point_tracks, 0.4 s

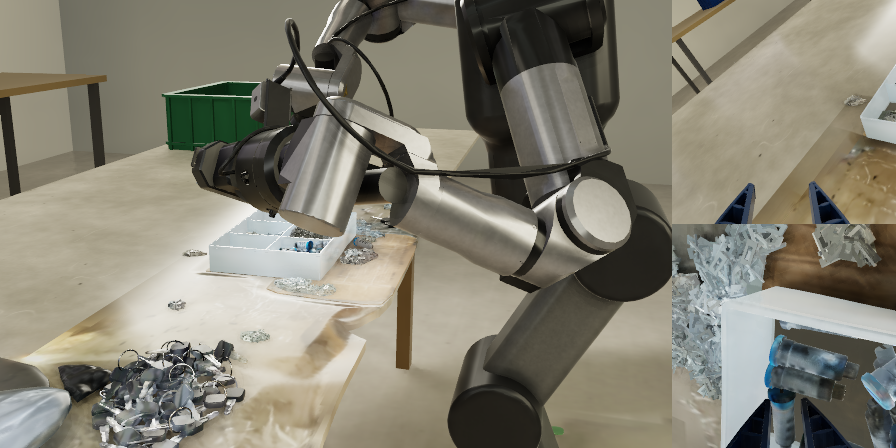R -29 3 1389, 4 79 61, -9 61 -79, 16. L -152 -49 946, -54 -1 84, 81 26 52, 29. Camera 401, 0 -96 -27
0: (316.3, 171.0, 1.316)
1: (321.1, 219.8, 1.403)
2: (318.9, 231.9, 1.374)
10: (257.7, 180.9, 0.845)
11: (231.6, 190.5, 0.959)
12: (196.6, 179.4, 0.933)

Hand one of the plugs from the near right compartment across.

0: (314.6, 169.9, 1.320)
1: (320.9, 220.5, 1.403)
2: (317.5, 231.7, 1.374)
10: (246.3, 181.1, 0.896)
11: (239.4, 194.8, 1.016)
12: (209.0, 175.5, 1.001)
